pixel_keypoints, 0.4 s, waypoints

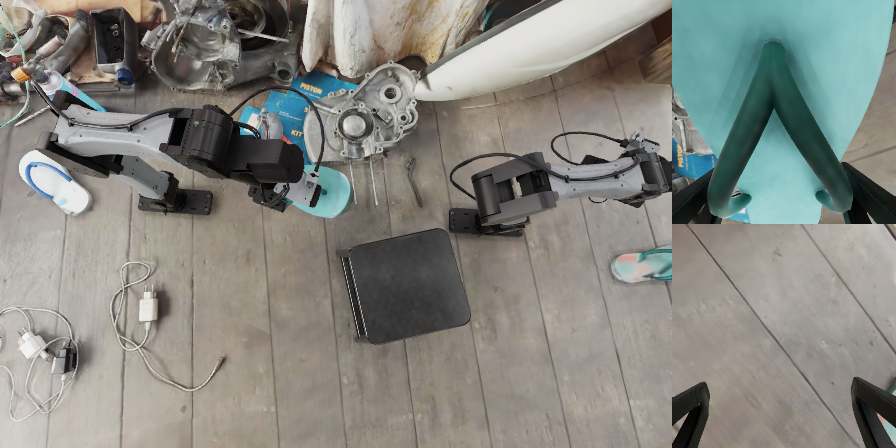R 646 -109 774, 44 -19 88, 83 46 -32, 97. L -88 -84 661, 37 6 93, -33 94 7, 73. Camera 890, 0 -19 -98

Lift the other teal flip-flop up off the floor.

R766393482718385490782387475 L437382427483413420477373431
